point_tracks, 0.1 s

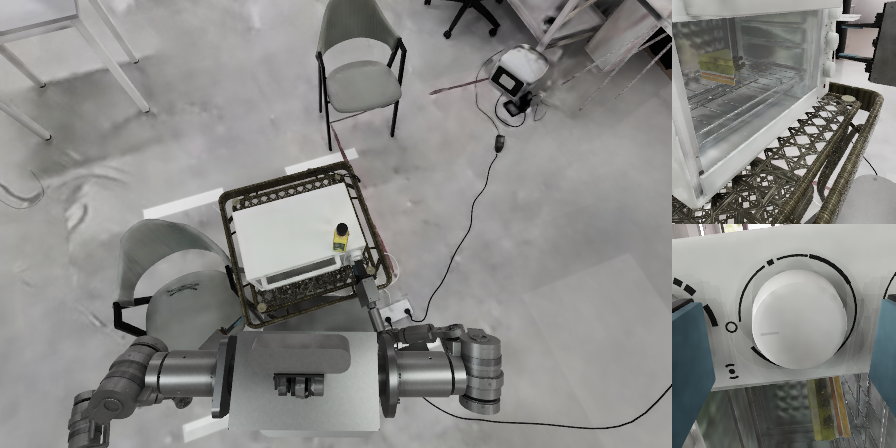R 82 159 1253, -31 -90 32, -11 36 93, 54. L -298 360 1127, 65 -69 33, 76 62 -20, 82. Camera 1412, 2 -34 -94
0: (368.2, 296.1, 1.215)
1: (359.2, 263.2, 1.219)
2: (355.9, 268.0, 1.287)
10: (222.5, 357.8, 1.088)
11: (259.7, 339.3, 1.117)
12: (238.7, 319.0, 1.137)

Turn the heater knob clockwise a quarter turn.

0: (367.3, 294.4, 1.220)
1: (357.5, 261.9, 1.223)
2: (355.9, 266.3, 1.293)
10: (222.5, 357.8, 1.088)
11: (259.7, 339.3, 1.117)
12: (238.6, 319.0, 1.137)
